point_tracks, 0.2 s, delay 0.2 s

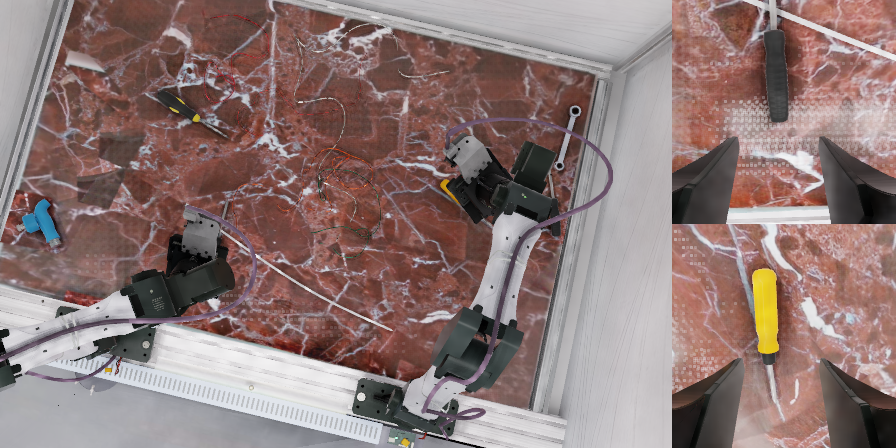R 264 -64 1320, -33 -29 90, 71 -70 4, 51. L -252 82 1309, 13 -39 91, 97 26 -2, 50. Camera 1401, 0 -9 -100
0: (509.1, 207.5, 1.212)
1: (461.2, 203.3, 1.319)
2: (487.3, 177.6, 1.321)
10: (182.6, 298.3, 1.200)
11: (221.2, 272.3, 1.309)
12: (185.5, 262.6, 1.310)

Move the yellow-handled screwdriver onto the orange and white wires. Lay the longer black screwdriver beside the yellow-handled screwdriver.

0: (508.3, 208.8, 1.209)
1: (458.9, 207.9, 1.314)
2: (483.7, 181.4, 1.320)
10: (182.7, 299.5, 1.194)
11: (219.5, 271.9, 1.303)
12: (183.4, 263.6, 1.303)
